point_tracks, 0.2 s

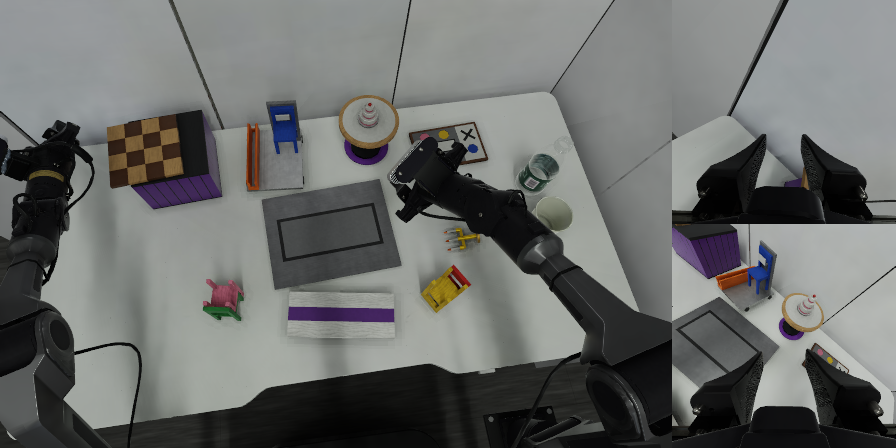R 125 -91 770, -39 -33 86, 64 -77 -1, 53. L -521 -161 814, -32 -70 64, 68 -64 -36, 45. Camera 860, 0 -37 -93
0: (449.2, 190.5, 0.667)
1: (394.0, 188.4, 0.770)
2: (420.8, 156.2, 0.770)
10: (48.6, 177.8, 0.737)
11: (63.4, 124.5, 0.803)
12: (47.8, 149.4, 0.826)

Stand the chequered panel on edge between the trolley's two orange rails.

0: (449.4, 190.4, 0.667)
1: (394.1, 188.3, 0.770)
2: (420.9, 156.1, 0.770)
10: (45.3, 191.0, 0.746)
11: (54.7, 131.7, 0.798)
12: (46.8, 155.5, 0.831)
